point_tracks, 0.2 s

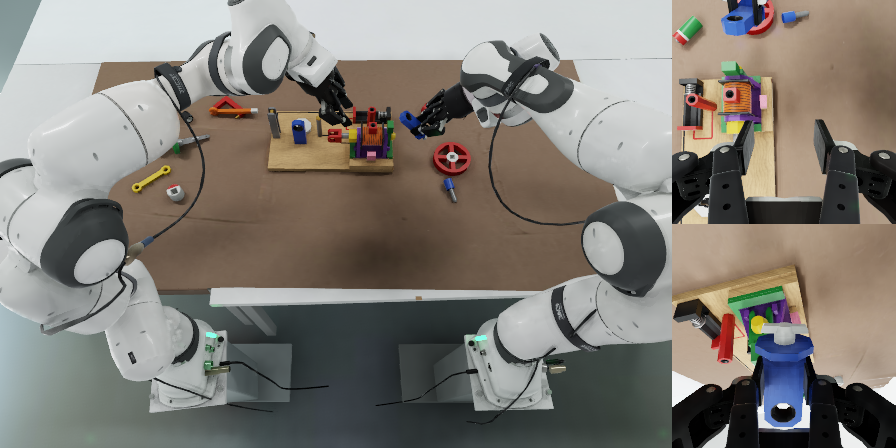R 207 -250 1062, -60 26 76, -25 84 -48, 33. L 25 -252 948, 51 38 77, -6 91 -41, 50. Camera 1049, -2 -42 -91
0: (455.2, 103.5, 0.971)
1: (418.5, 118.7, 1.075)
2: (415.4, 133.7, 1.049)
10: (318.5, 79.5, 0.856)
11: (346.2, 126.1, 0.934)
12: (347.6, 101.6, 0.963)

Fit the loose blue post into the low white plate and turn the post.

0: (445.1, 109.7, 0.959)
1: (405.0, 126.9, 1.049)
2: (403.9, 133.0, 1.039)
10: (322.1, 79.1, 0.857)
11: (350.1, 125.4, 0.935)
12: (351.7, 101.0, 0.963)
